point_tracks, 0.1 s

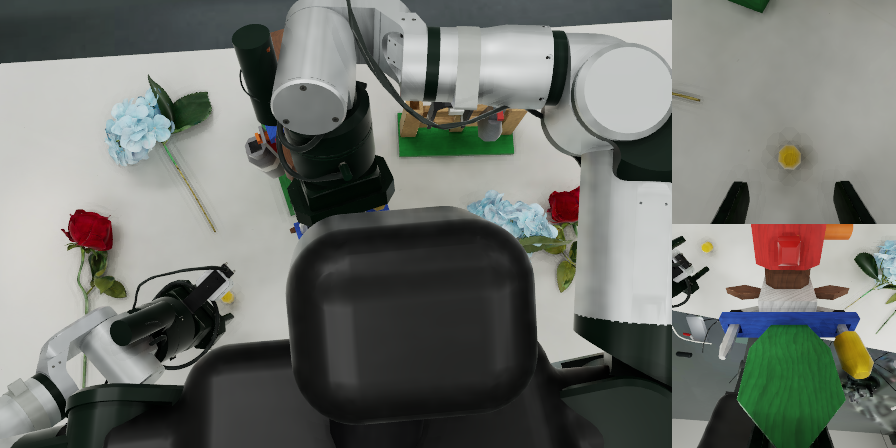R 14 -4 804, 13 59 80, 95 -31 7, 20. L -209 136 1130, 36 -15 92, 69 70 -16, 58. Camera 1192, 0 -22 -98
0: (334.1, 152.6, 0.708)
1: (332.0, 226.1, 0.802)
2: (363.8, 215.7, 0.805)
10: (167.5, 326.8, 1.020)
11: (226.0, 323.0, 1.124)
12: (194.7, 289.0, 1.136)

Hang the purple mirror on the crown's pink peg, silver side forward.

0: (334.7, 152.4, 0.708)
1: (327.6, 227.5, 0.802)
2: (369.4, 213.8, 0.805)
10: (169.4, 325.1, 1.025)
11: (223.9, 318.1, 1.130)
12: (200.5, 291.8, 1.140)
